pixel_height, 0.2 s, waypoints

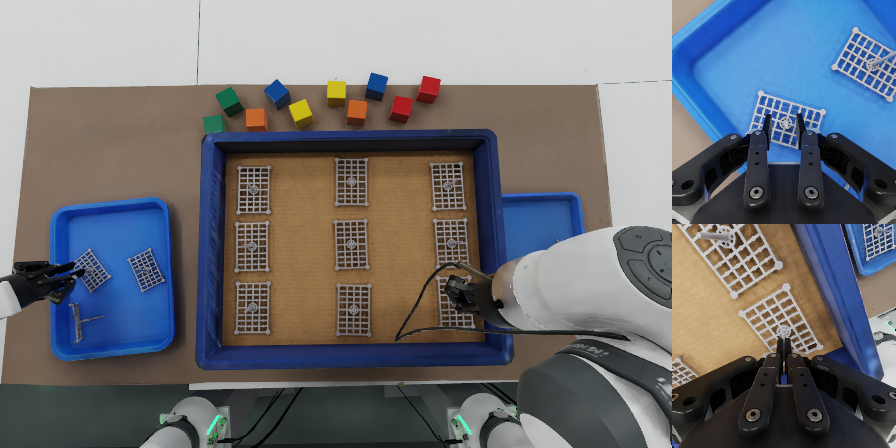R 222 582 -74, -8 98 -19, 87 -2 -48, 4. L -638 806 -18, 23 91 33, 84 -1 -55, 30. Camera 868, 0 99 12, 100 0 0

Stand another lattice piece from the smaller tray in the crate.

R462307279501501502496 L079271052501503500501
